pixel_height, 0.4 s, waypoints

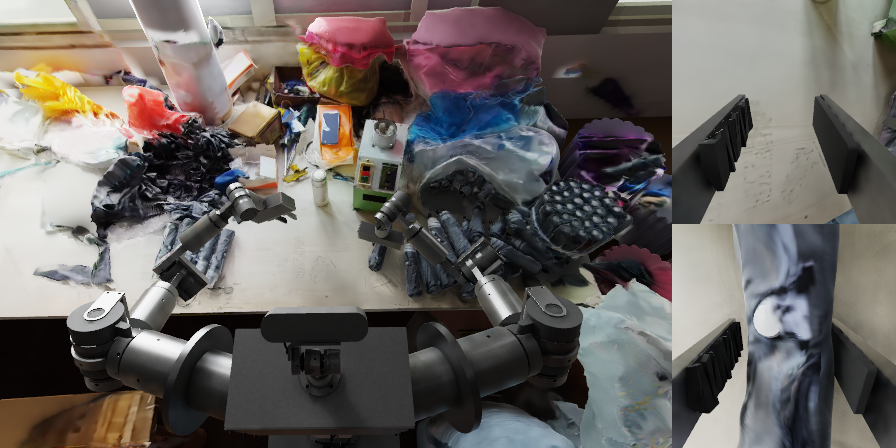R 146 1390 697, 7 98 20, 94 0 -33, 49. L -203 1297 765, 45 88 18, 88 -47 6, 37. Camera 1422, -2 87 50, 100 2 0

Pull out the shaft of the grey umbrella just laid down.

R380246056500500500457 L289219125500500500499
